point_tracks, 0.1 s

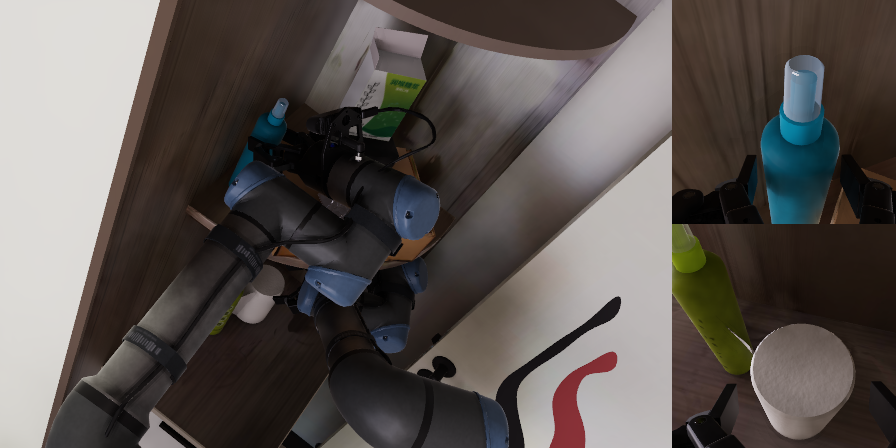R -120 127 1569, -90 9 42, 23 -72 66, 88. L -105 -132 1143, -68 -38 62, 73 -31 61, 59. Camera 1415, 38 -55 -74
0: (330.7, 280.0, 1.519)
1: (272.9, 303.1, 1.534)
2: (287.1, 264.4, 1.605)
10: (320.6, 164.5, 1.068)
11: (288.4, 133.2, 1.167)
12: (248.7, 145.2, 1.118)

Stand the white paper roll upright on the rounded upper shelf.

0: (330.8, 280.0, 1.519)
1: (273.0, 303.1, 1.534)
2: (287.2, 264.4, 1.605)
10: (325.2, 169.0, 1.063)
11: (292.6, 137.0, 1.162)
12: (252.6, 149.4, 1.113)
